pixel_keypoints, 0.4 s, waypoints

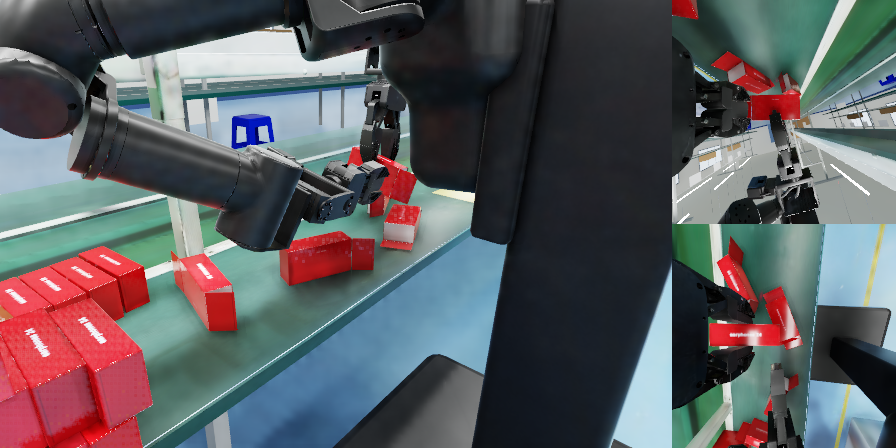R 89 -126 914, -10 97 24, -59 13 -79, 40. L 81 -81 829, 54 -17 82, 30 -88 -38, 0. Camera 375, 1 -93 -38

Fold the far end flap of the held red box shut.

R547323503542410486537410521 L540458514569440515565454515
